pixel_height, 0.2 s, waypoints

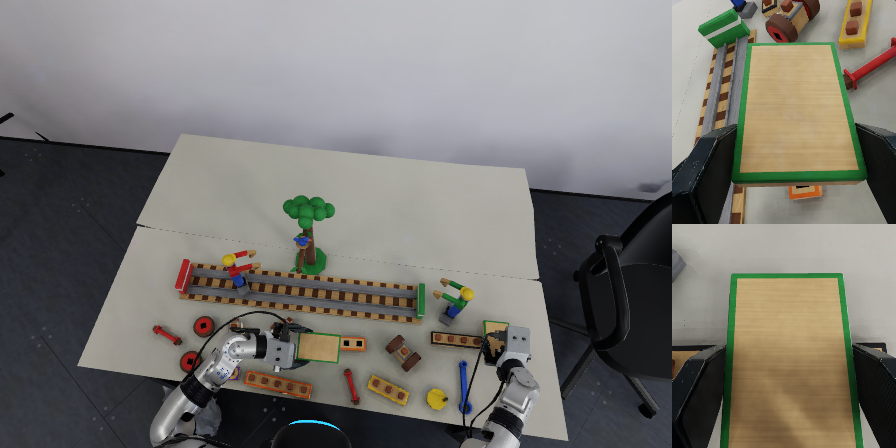R 412 1031 254, 8 68 73, 99 1 -11, 63. L -53 958 224, 86 49 13, -11 42 -90, 63. Camera 1073, 1 87 49, 100 -1 0

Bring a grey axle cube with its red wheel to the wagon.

R498342037498500499459 L306346115500500500459
